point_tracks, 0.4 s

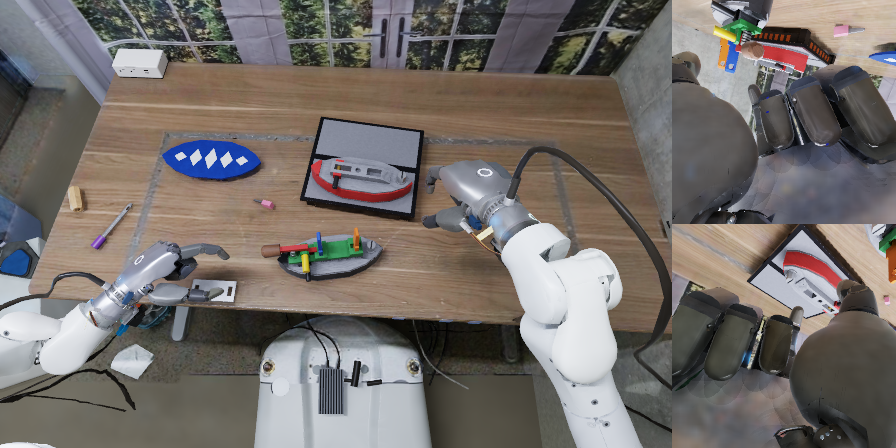R 166 -32 679, -12 27 95, -22 93 -30, 42, tips -71 -138 228, -69 -191 229, -31 -144 132, -12 -150 119, 3 -158 114. L -223 97 746, 83 21 51, 10 -97 23, 53, tips -74 134 223, -73 198 224, -29 146 128, -12 151 120, 5 160 111. Camera 855, -2 -42 -91
0: (461.4, 179.0, 0.564)
1: (434.4, 189.4, 0.688)
2: (429.0, 222.2, 0.669)
3: (-0.071, -0.138, 0.228)
4: (-0.069, -0.191, 0.229)
5: (-0.031, -0.144, 0.132)
6: (-0.012, -0.150, 0.119)
7: (0.003, -0.158, 0.114)
10: (151.4, 265.0, 0.684)
11: (222.2, 255.9, 0.754)
12: (215.9, 293.8, 0.737)
13: (-0.074, 0.134, 0.223)
14: (-0.073, 0.198, 0.224)
15: (-0.029, 0.146, 0.128)
16: (-0.012, 0.151, 0.120)
17: (0.005, 0.160, 0.111)

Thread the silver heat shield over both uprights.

0: (461.4, 179.0, 0.564)
1: (434.5, 189.0, 0.688)
2: (428.9, 222.8, 0.669)
3: (-0.070, -0.138, 0.228)
6: (-0.012, -0.150, 0.120)
10: (125.8, 279.1, 0.696)
11: (190.2, 264.7, 0.797)
12: (184.5, 309.7, 0.772)
13: (-0.077, 0.127, 0.223)
14: (-0.077, 0.206, 0.223)
16: (-0.012, 0.151, 0.121)
